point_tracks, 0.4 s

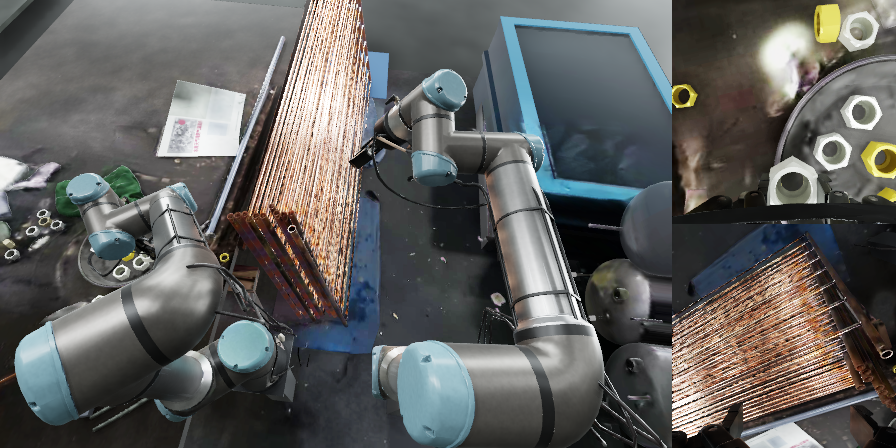R 66 -178 899, -42 18 89, -60 68 -42, 87. L -544 83 1032, -3 52 86, -94 -31 16, 40. Camera 1037, 2 -52 -86
0: (388.5, 133.7, 0.792)
1: (373.9, 140.7, 0.921)
2: (349.8, 166.4, 0.876)
10: (127.8, 232.2, 0.929)
11: (138.6, 249.5, 1.037)
12: (156.2, 256.3, 1.027)

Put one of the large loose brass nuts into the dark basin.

0: (388.5, 133.7, 0.792)
1: (373.9, 140.6, 0.921)
2: (349.8, 166.3, 0.876)
10: (123.1, 216.8, 0.947)
11: (141.4, 236.2, 1.053)
12: (144.2, 241.0, 1.046)
